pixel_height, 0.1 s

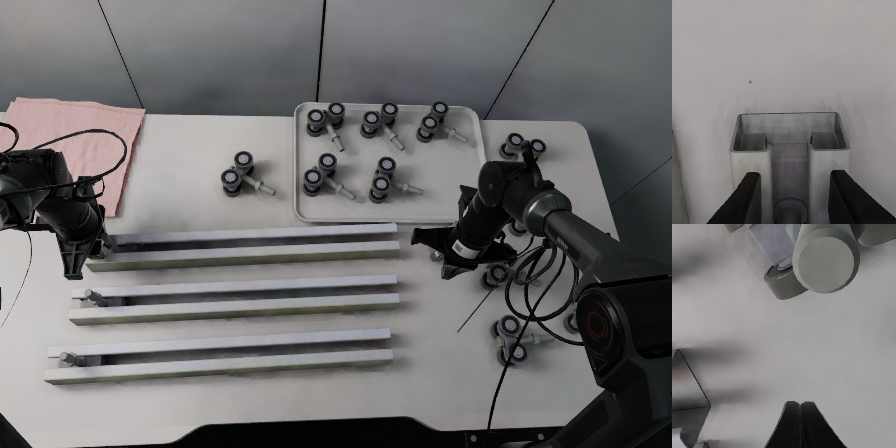R 252 770 281, -10 98 -20, 98 7 -17, 0. L -324 789 314, 0 100 -1, -8 1 100, 30. Camera 843, 8 90 42, 100 -9 0

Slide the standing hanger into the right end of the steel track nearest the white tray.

R449270075501499500500 L096246052500500500501
